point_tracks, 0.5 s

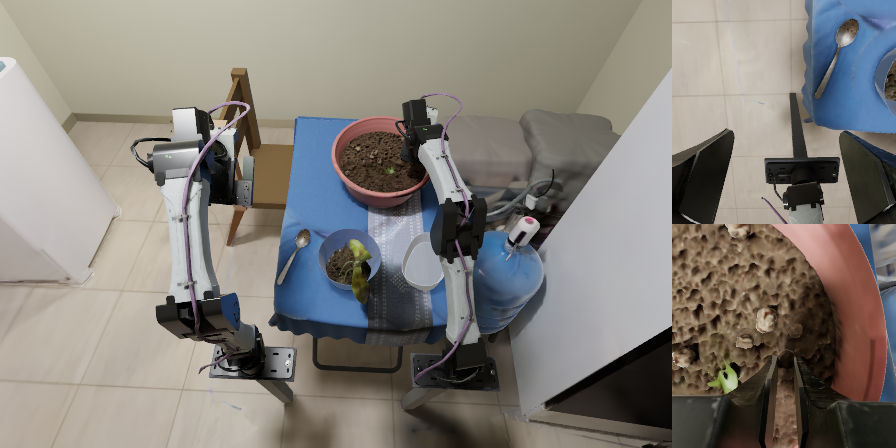R 232 -199 1124, 19 -13 97, 96 24 -15, 13. L -236 -51 816, 4 4 100, 100 6 -5, 87. Camera 988, 0 -52 -86
0: (413.4, 156.3, 1.007)
1: (407.3, 157.2, 1.127)
2: (418.2, 159.5, 1.122)
10: (207.1, 193.8, 0.696)
11: (252.4, 201.9, 0.814)
12: (204.5, 199.3, 0.819)

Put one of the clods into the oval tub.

0: (431.8, 174.5, 0.900)
1: (419.5, 173.6, 1.019)
2: (426.9, 174.2, 1.018)
10: (207.1, 193.9, 0.696)
11: (252.5, 202.0, 0.814)
12: (204.5, 199.4, 0.819)
